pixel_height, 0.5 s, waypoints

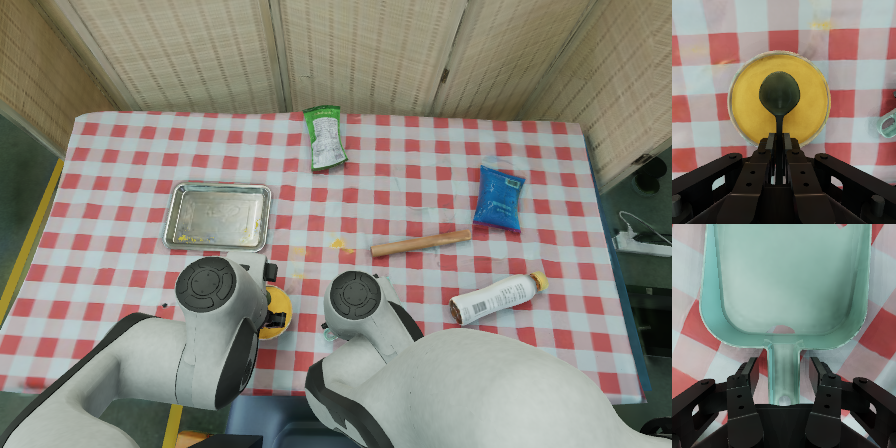R 27 844 106, 0 100 0, 44 0 -90, 46. L -148 769 105, 0 100 0, 99 0 -10, 6. Camera 878, 0 93 37, 100 -1 0

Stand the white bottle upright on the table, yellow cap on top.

R358318119499500502504 L258325098453500504494
